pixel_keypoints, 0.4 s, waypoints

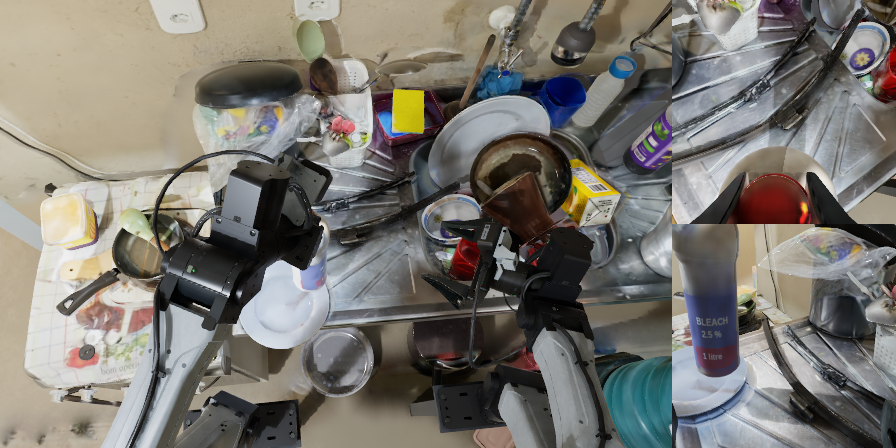R 170 45 732, -90 -32 28, 41 -83 38, 97. L -44 -9 654, 34 -24 91, 87 44 -21, 27. Camera 884, -1 -40 -92

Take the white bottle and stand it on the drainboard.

R676580500590590499614495501 L468506493519475482508465475
